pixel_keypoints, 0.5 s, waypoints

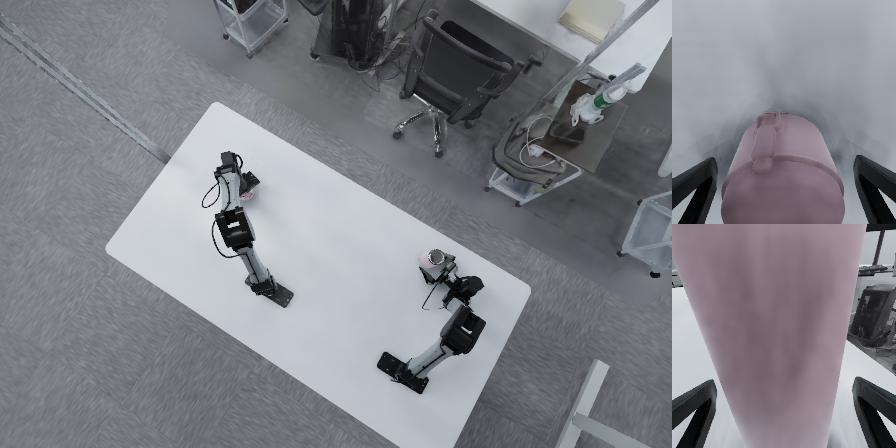R 378 147 1451, -71 -69 18, 71 -68 18, 98. L -381 -133 1521, 1 20 98, 73 -68 13, 98. Camera 1493, 1 -19 -98

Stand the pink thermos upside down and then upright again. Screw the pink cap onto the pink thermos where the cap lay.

R616584497584569497602537495 L401441502420439502399467502
